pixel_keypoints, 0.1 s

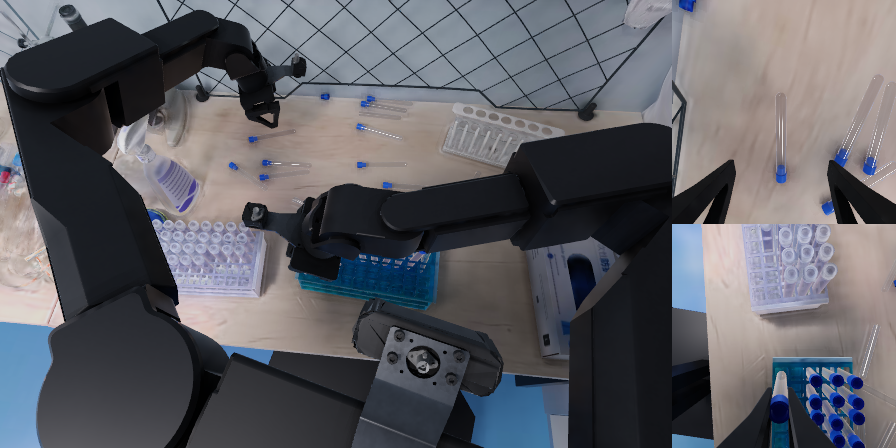R -56 44 585, -41 29 86, 18 -91 39, 11. L -139 -239 818, 20 38 90, 21 88 -42, 65. Base. Camera 722, -4 -42 -91

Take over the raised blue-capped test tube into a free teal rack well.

R495511500462552504465534496 L412270500438354502432312498 B500500500
